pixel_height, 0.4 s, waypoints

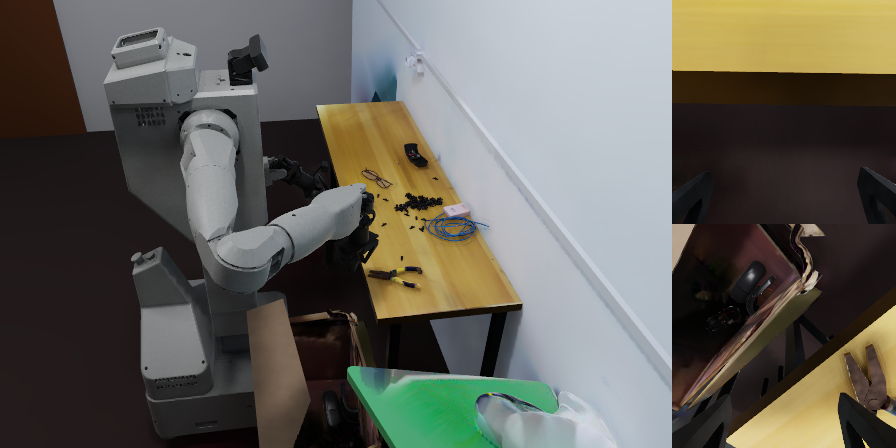R 58 1017 1284, -1 100 -1, 62 1 79, 66. L -30 1145 1858, 77 62 12, 16 0 -99, 89. Camera 1090, 0 56 83, 100 0 0

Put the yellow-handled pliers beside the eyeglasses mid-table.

R383259072501449499498
